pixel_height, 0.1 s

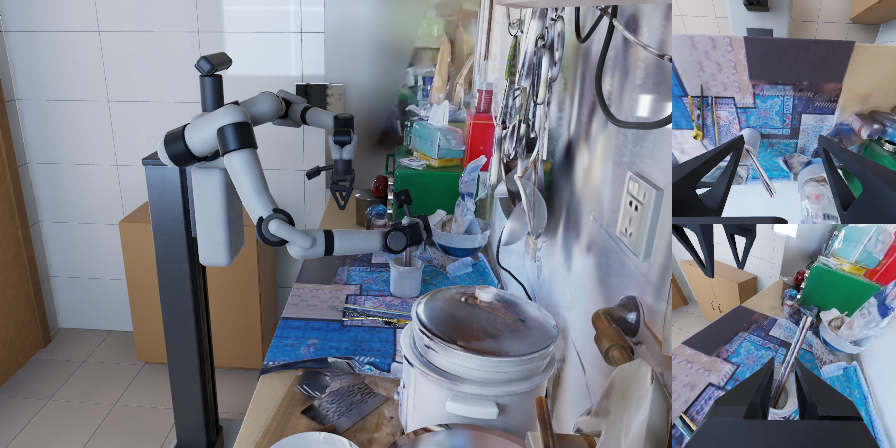R 189 567 1503, -11 34 93, 95 -23 20, 25. L 21 535 1662, 1 100 0, 8 0 100, 89. Camera 765, 0 34 94, 100 0 0

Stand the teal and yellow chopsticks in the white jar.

R399244166474482485509 L344202230500500500499
